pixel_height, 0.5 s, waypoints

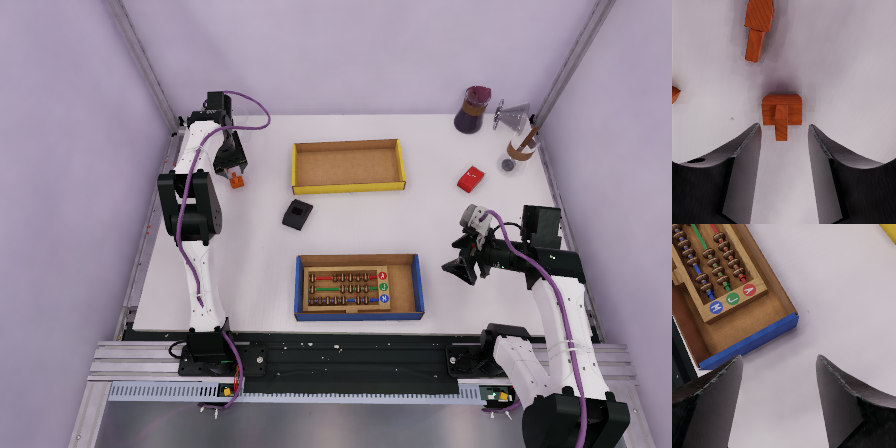R 235 795 368, -77 47 42, 48 1 88, 57. L -312 908 690, -14 93 35, 94 1 35, 38. Camera 966, -2 87 49, 100 2 0

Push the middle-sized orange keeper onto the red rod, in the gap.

R451255170500500500501 L234175044497499500501
